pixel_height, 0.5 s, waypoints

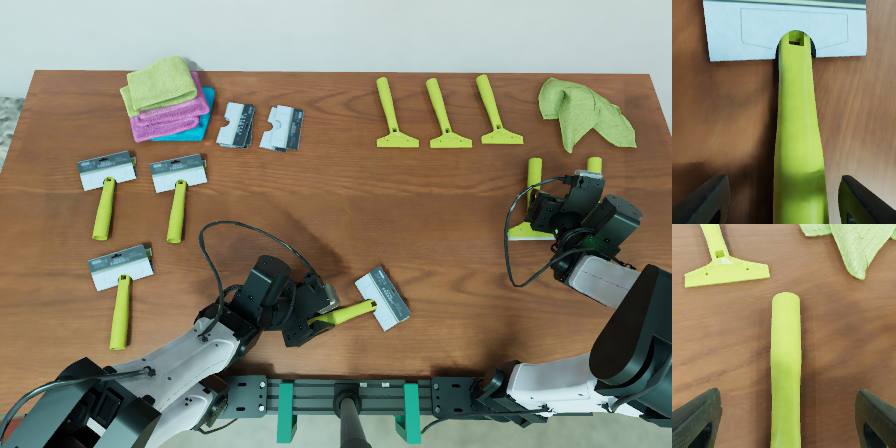R 453 710 318, 15 55 82, 98 1 -18, 66. L -14 759 86, 71 70 9, 33 -22 -92, 52. Camera 794, 1 94 34, 100 -1 0

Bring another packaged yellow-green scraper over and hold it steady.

R551197083500500500501 L320321023495500503448
